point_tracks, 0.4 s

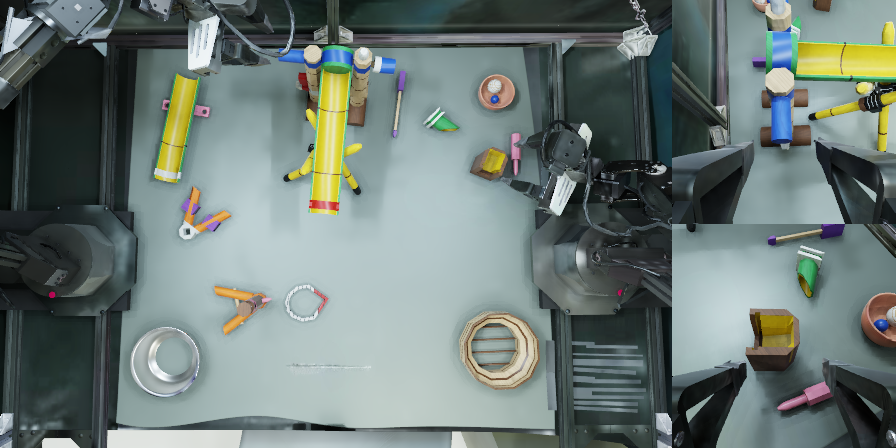R 323 -111 811, -65 -24 72, 38 -92 3, 60. L -105 -265 658, 66 11 75, -13 99 -4, 42. Camera 854, 0 -7 -100
0: (582.4, 173.6, 0.725)
1: (505.2, 183.3, 0.810)
2: (521.3, 142.7, 0.812)
10: (191.5, 5.7, 0.568)
11: (261.8, 64.9, 0.656)
12: (267.3, 24.0, 0.659)

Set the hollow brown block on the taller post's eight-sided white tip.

0: (575.3, 177.5, 0.737)
1: (499.8, 188.3, 0.821)
2: (515.3, 148.6, 0.827)
10: (191.6, 5.9, 0.568)
11: (261.8, 65.0, 0.657)
12: (267.4, 24.1, 0.659)
